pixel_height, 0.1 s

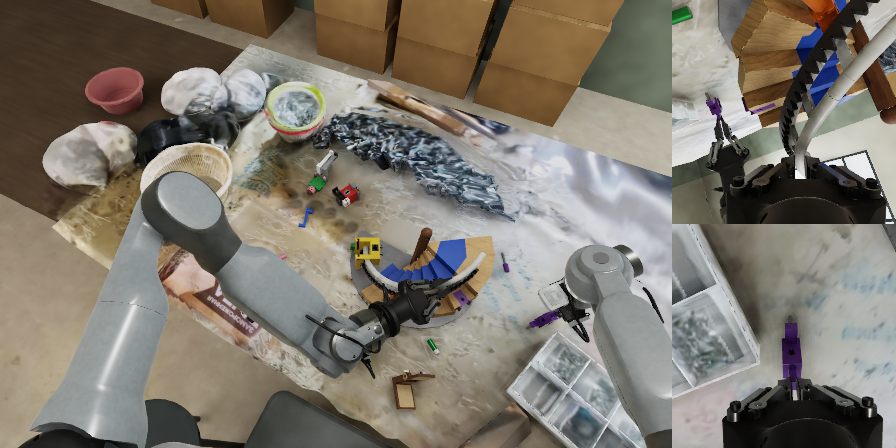R 515 901 316, 26 96 10, -36 0 93, 8. L 237 768 335, 83 23 51, -43 -33 84, 12. Camera 949, 0 85 53, 100 0 0

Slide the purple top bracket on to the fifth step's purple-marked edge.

R561311067500500500492 L450282181500500500488
